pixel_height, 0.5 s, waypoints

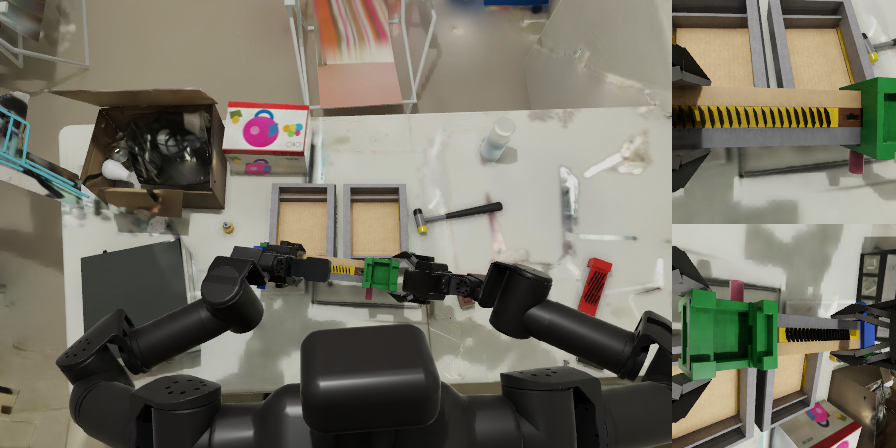R 115 1158 284, -67 69 29, 11 -29 95, 66. L -104 1165 311, 29 93 24, -11 28 -95, 50. Camera 1308, -1 94 33, 100 1 0

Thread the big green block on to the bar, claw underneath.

R393276150499500500493 L298265143500500500458
